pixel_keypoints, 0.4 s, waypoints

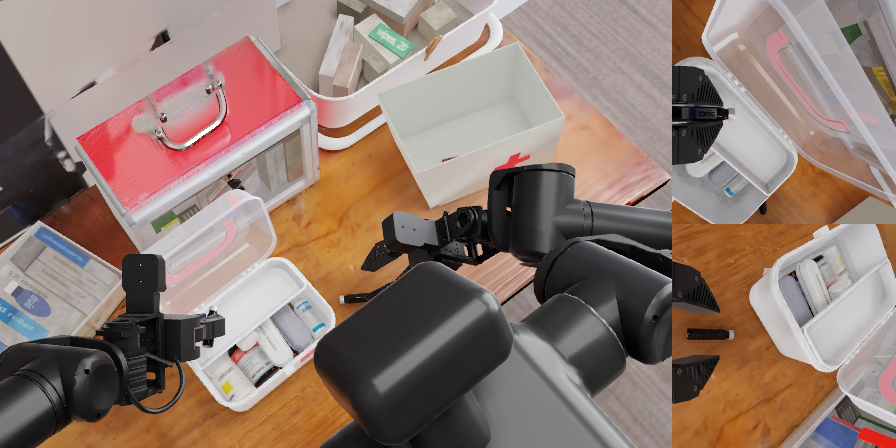R 59 92 1299, -57 39 73, -9 -91 41, 44. L -188 146 1188, 21 0 98, 98 -1 -21, 15. Camera 1305, 0 -41 -91

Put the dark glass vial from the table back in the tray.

R581550508535616508532564506 L343663510382647510368647508
